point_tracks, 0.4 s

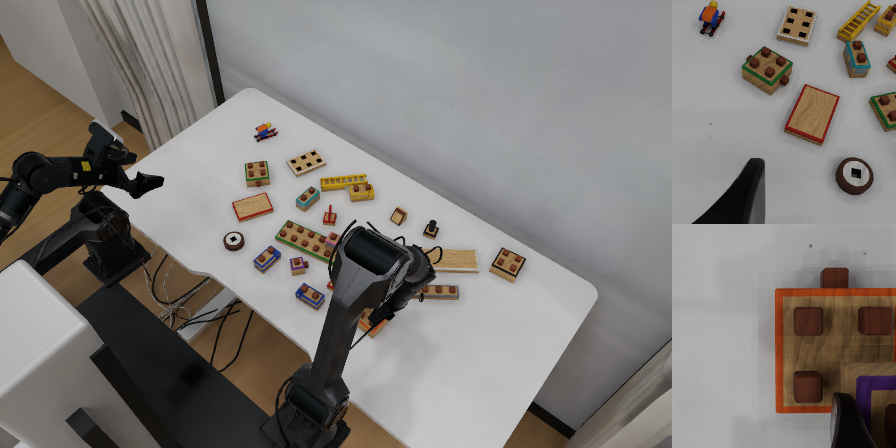R 107 186 1262, -20 46 87, 67 -59 46, 31. L -403 -115 1201, 61 -10 78, 71 51 -49, 100. Camera 1182, 0 -61 -79
0: (400.4, 288.5, 1.158)
1: (377.0, 315.7, 1.250)
2: (391.5, 300.6, 1.274)
10: (90.2, 171.0, 1.107)
11: (160.3, 182.8, 1.172)
12: (129.4, 156.7, 1.231)

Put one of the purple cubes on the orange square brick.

0: (399.6, 289.6, 1.163)
1: (380.9, 312.0, 1.262)
2: (386.6, 306.1, 1.272)
